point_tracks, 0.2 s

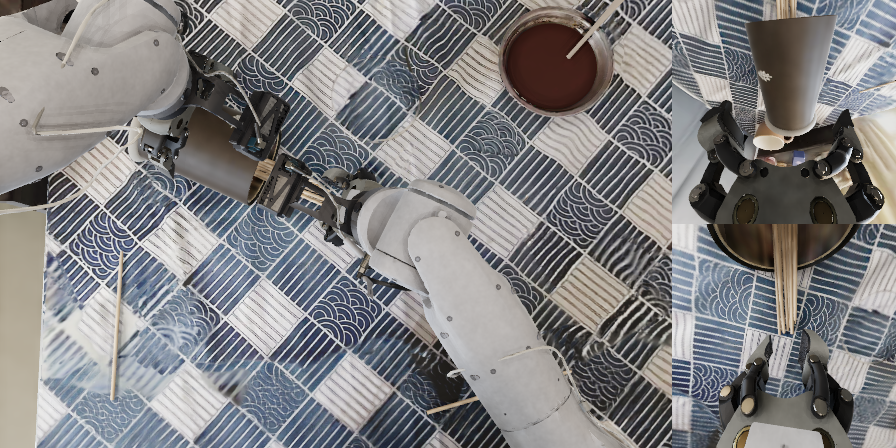R -7 -33 844, -39 -19 90, 43 -90 0, 38. L -171 -120 758, 4 10 99, -41 91 -8, 121. Camera 866, -2 -11 -99
0: (370.1, 215.2, 0.736)
1: (321.1, 218.7, 0.844)
2: (339.8, 179.8, 0.844)
10: (162.3, 92.8, 0.638)
11: (168.1, 176.8, 0.752)
12: (218.3, 71.7, 0.763)

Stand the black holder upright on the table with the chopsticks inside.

0: (390.4, 224.7, 0.718)
1: (338.0, 224.8, 0.826)
2: (359.7, 186.0, 0.826)
10: (173.0, 102.5, 0.653)
11: (175.7, 183.7, 0.766)
12: (225.7, 81.0, 0.779)
